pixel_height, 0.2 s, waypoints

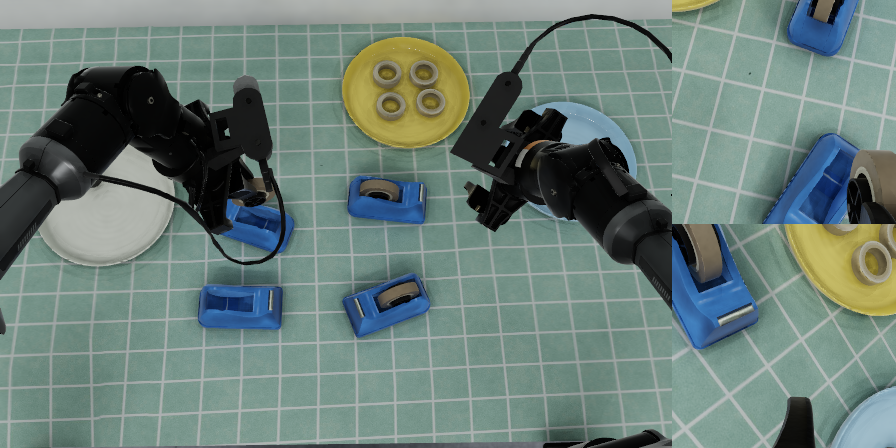R 207 726 358, -17 83 54, 51 -40 76, 72. L -86 703 314, 41 91 11, 24 1 -97, 11. Camera 858, 3 93 36, 100 -3 0

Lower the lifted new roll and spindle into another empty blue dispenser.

R512162115485505493501 L245189142499511503489
